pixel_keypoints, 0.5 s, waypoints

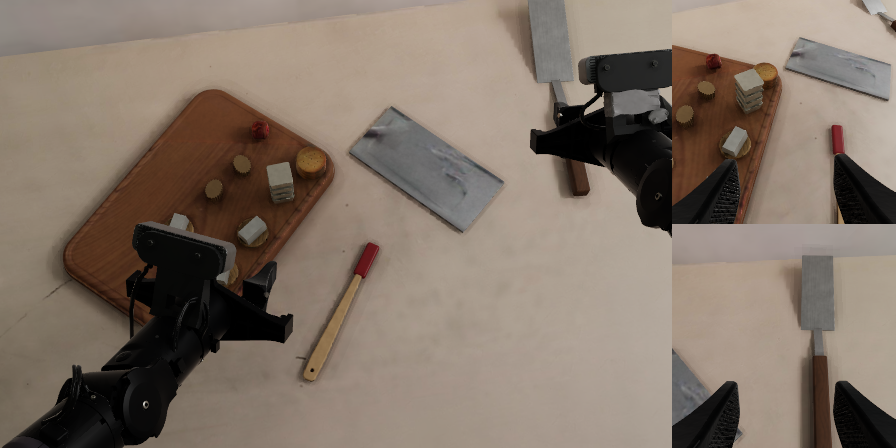R 269 -121 896, -11 -43 90, 99 -10 7, 50. L -94 43 833, 36 -45 82, 93 24 -27, 51. Camera 949, 0 -41 -91

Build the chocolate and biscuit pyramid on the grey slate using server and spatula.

R769355673708335663759329660 L471665646533611644480579633
